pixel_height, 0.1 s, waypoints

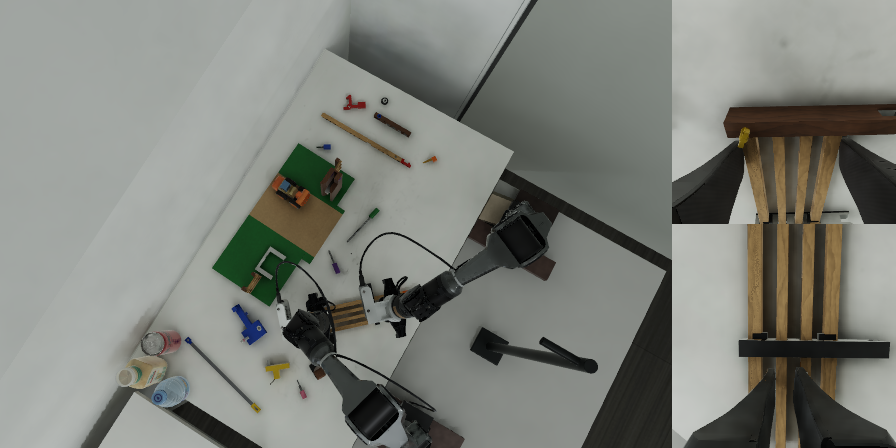R 127 1406 15, -26 97 -5, -21 -1 98, 11. L -22 1419 -11, 24 97 6, -21 -1 98, 65. Camera 1440, 0 99 17, 100 0 0

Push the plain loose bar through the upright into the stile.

R386310038500499499499 L327320022500499500460
